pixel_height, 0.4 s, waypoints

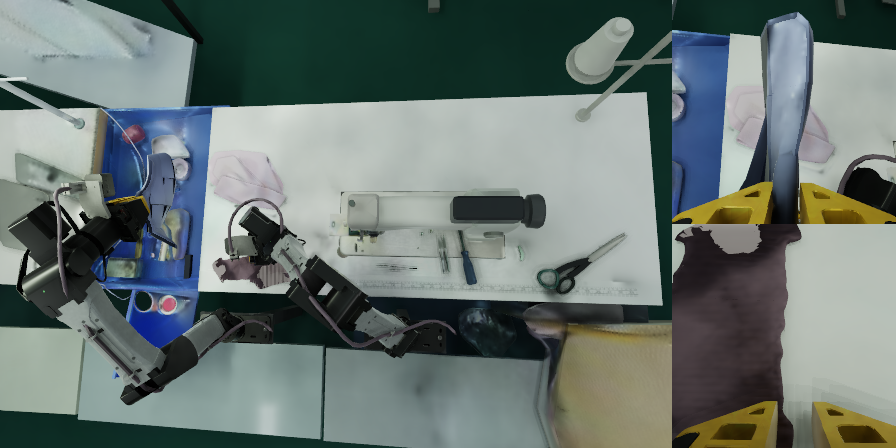R -401 1136 82, -65 74 -15, -17 5 98, 13. L -508 759 159, 19 69 70, 98 -21 -6, 9. Camera 1151, -14 98 14, 99 14 0

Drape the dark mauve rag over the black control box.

R255252004500503495487 L138201392500500500491
